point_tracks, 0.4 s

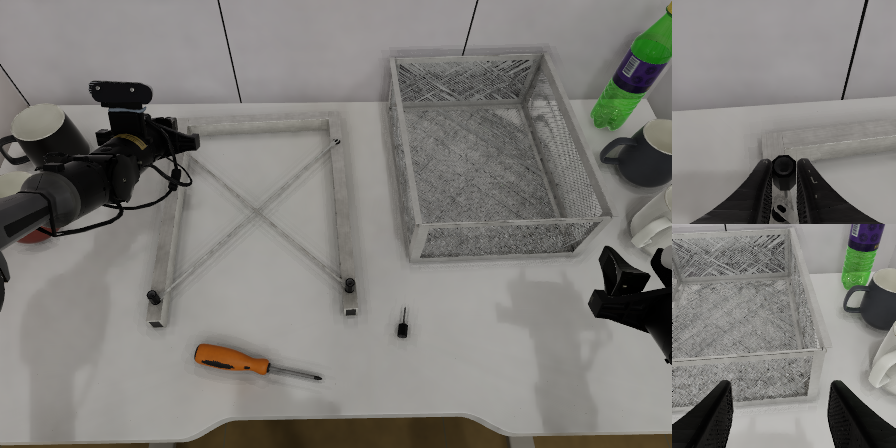R 323 39 506, 5 -56 83, 100 5 -2, 48. L -268 -157 745, 6 -47 88, 100 6 -3, 12. Camera 643, 0 -54 -84
0: (703.8, 347.2, 0.407)
1: (604.8, 258.9, 0.507)
2: (669.1, 262.3, 0.505)
10: (133.6, 150.4, 0.640)
11: (176.6, 125.5, 0.745)
12: (156.4, 124.4, 0.746)

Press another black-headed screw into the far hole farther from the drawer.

0: (704.0, 347.1, 0.407)
1: (604.6, 258.9, 0.507)
2: (669.6, 262.2, 0.505)
10: (133.0, 152.7, 0.642)
11: (171.9, 128.0, 0.748)
12: (159.5, 127.5, 0.748)
